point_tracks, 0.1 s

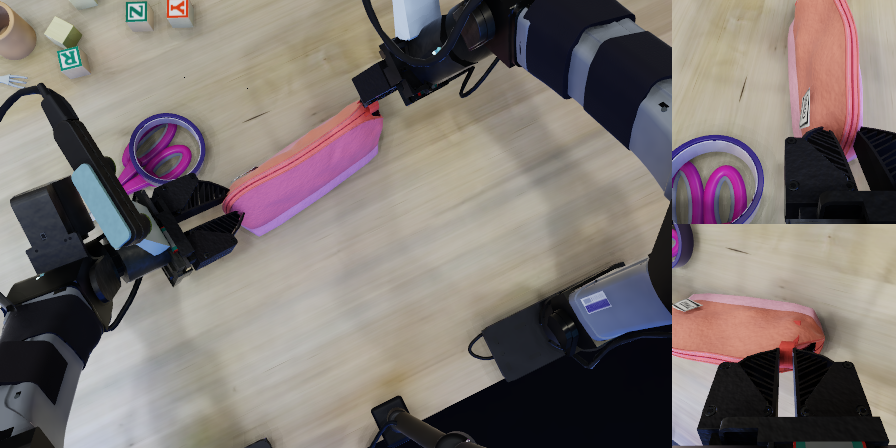R 39 -156 701, -54 16 83, 71 -45 54, 13. L -120 -26 710, 74 -42 52, 55 83 -12, 22. Camera 764, 0 -12 -99
0: (437.7, 52.1, 0.601)
1: (359.1, 97.0, 0.692)
2: (378.3, 87.7, 0.710)
10: (144.3, 246.0, 0.647)
11: (244.9, 216.9, 0.707)
12: (226.5, 188.2, 0.712)

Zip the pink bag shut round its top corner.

0: (451.9, 49.9, 0.616)
1: (371.2, 94.3, 0.703)
2: (385.9, 88.0, 0.719)
10: (144.3, 246.0, 0.647)
11: (240.1, 209.4, 0.708)
12: (231.3, 195.7, 0.711)
